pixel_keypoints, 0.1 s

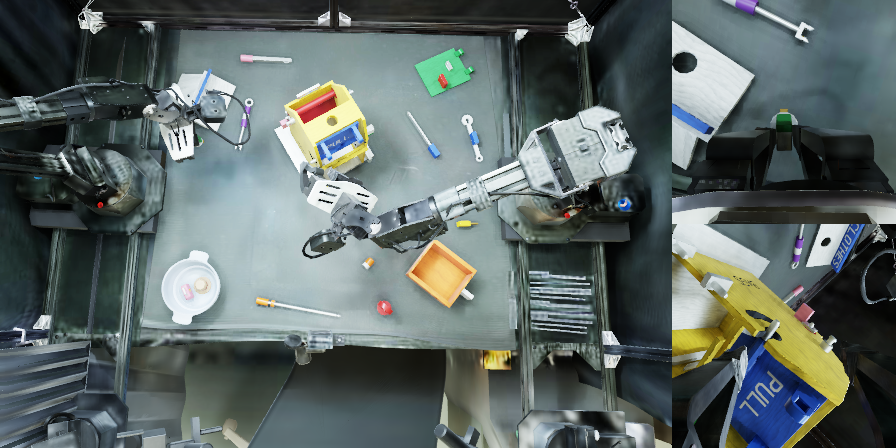R -34 -105 932, -50 -52 69, -73 -17 -66, 62. L -315 -186 1056, 14 14 98, 24 95 -17, 12. Camera 1064, 1 -19 -98

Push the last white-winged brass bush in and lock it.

R516465492499428494464412489 L340358512375387508375373504
